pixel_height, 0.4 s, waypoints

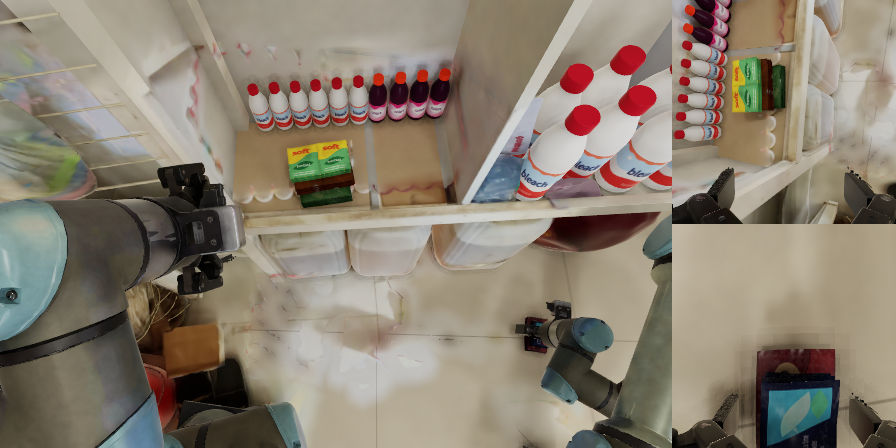R 510 1227 106, 2 100 10, 98 0 -21, 87. L -189 468 186, 6 90 44, 11 43 -90, 88. Camera 1241, -7 93 36, 100 7 0

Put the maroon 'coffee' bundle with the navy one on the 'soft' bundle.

R536335012500500500458 L220223774500498501501
